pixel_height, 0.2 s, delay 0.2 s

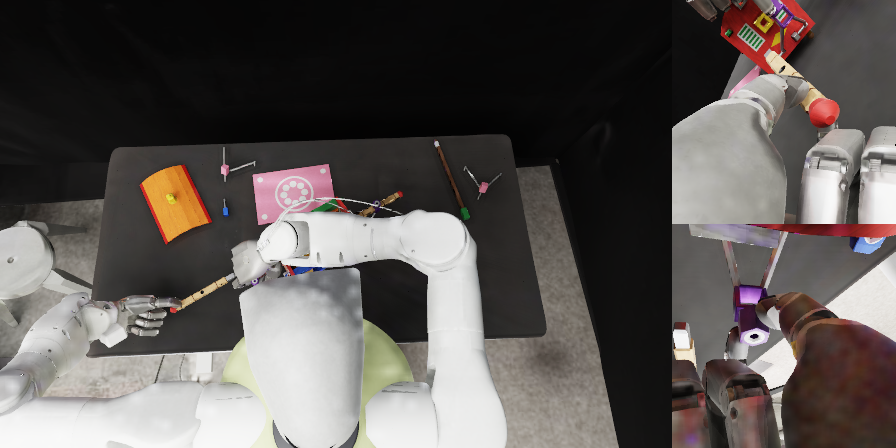R -183 1104 239, -5 100 -5, 100 5 2, 16, tips -39 -80 197, -36 -102 195, -20 -74 103, 1 -77 96, 20 -84 87. L -367 1135 188, 100 1 1, -1 100 0, 13, tips -41 82 195, -40 103 195, -20 74 102, 0 76 96, 18 82 86. Camera 1217, 1 94 33, 100 -1 0

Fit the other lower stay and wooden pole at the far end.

R255281113500500500484t500500500i500500500m500500500 L181304082500500500487t500500500i500500500m500500500
